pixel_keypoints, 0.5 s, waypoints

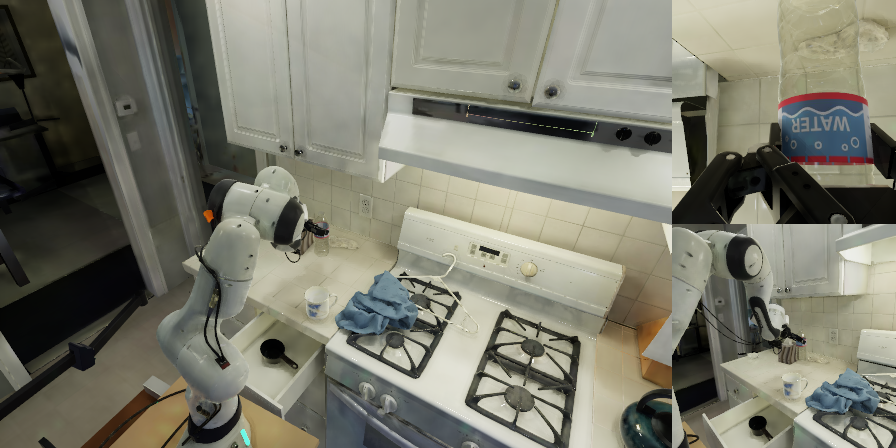R -59 21 1483, 62 18 76, -66 -39 64, 59. Camera 980, 0 -86 -52

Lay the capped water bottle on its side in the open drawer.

R462492445479524452474515438
